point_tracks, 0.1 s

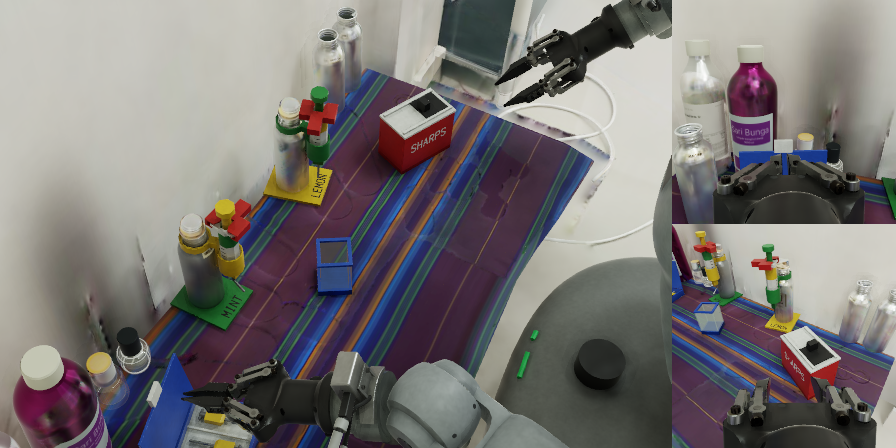R 259 -202 1337, -81 46 36, -15 -76 63, 47. L -171 202 1030, -93 3 37, 21 -76 61, 5. Camera 1068, 0 -62 -78
0: (578.8, 49.4, 1.294)
1: (512.9, 106.3, 1.316)
2: (500.8, 76.7, 1.358)
10: (283.2, 401.0, 0.986)
11: (193.5, 387.5, 1.037)
12: (186.7, 406.4, 1.022)

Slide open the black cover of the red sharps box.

0: (559.1, 41.3, 1.317)
1: (497.8, 99.0, 1.339)
2: (485.4, 76.9, 1.370)
10: (283.3, 400.9, 0.985)
11: (193.5, 387.5, 1.037)
12: (186.8, 406.4, 1.022)
